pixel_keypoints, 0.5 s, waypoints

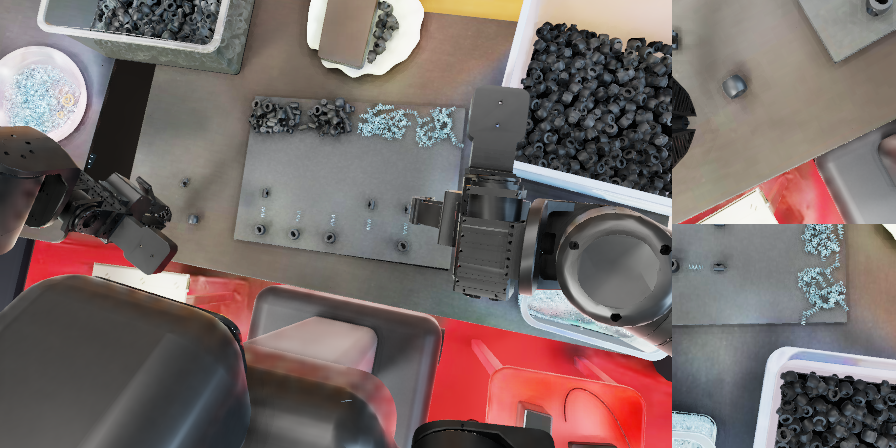R 167 -15 656, 18 -11 98, 98 12 -17, 94. L -284 -9 863, 15 10 98, -62 79 2, 8. Camera 850, -16 -10 -98

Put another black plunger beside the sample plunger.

R645496500589474500685490500 L375452474399472479410465477
